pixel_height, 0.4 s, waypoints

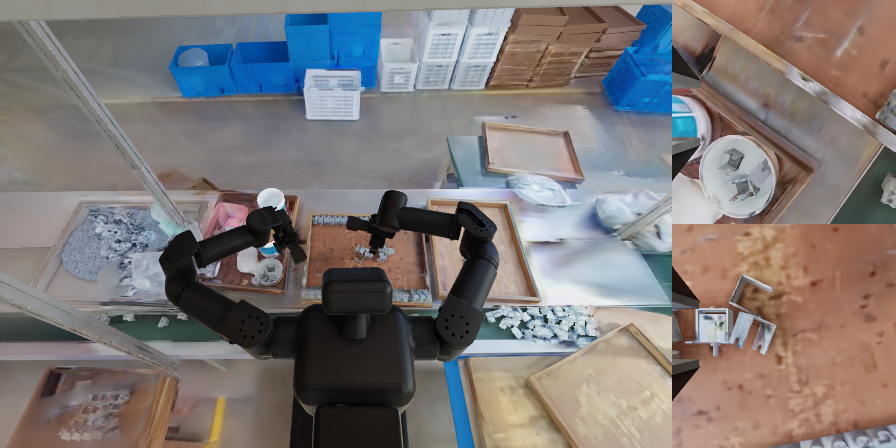R 125 1114 637, -10 99 10, 24 -8 97, 39. L -218 1083 617, -11 99 12, -85 -3 -53, 38. Camera 1274, -2 83 56, 100 2 0

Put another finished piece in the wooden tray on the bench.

R371252107499501492521 L287248190
